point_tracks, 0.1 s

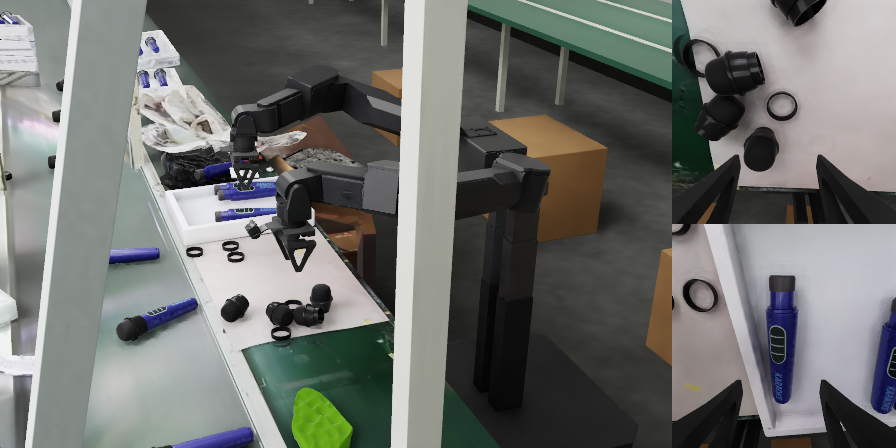R -241 -111 2325, -5 92 40, -23 -40 89, 59. L -92 80 1936, -1 91 41, -39 -38 84, 60. Base. Camera 995, 0 -91 -41
0: (243.9, 137.8, 2.277)
1: (245.7, 187.2, 2.290)
2: (241.7, 176.3, 2.360)
10: (293.2, 210.1, 1.887)
11: (287.3, 253.4, 1.969)
12: (300.1, 268.7, 1.902)
base: (0.000, 0.000, 0.000)

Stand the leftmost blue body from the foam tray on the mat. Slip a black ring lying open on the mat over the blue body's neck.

0: (243.2, 144.4, 2.283)
1: (244.4, 193.2, 2.299)
2: (240.7, 182.9, 2.364)
10: (292.3, 216.1, 1.891)
11: (285.1, 259.2, 1.973)
12: (298.3, 274.7, 1.905)
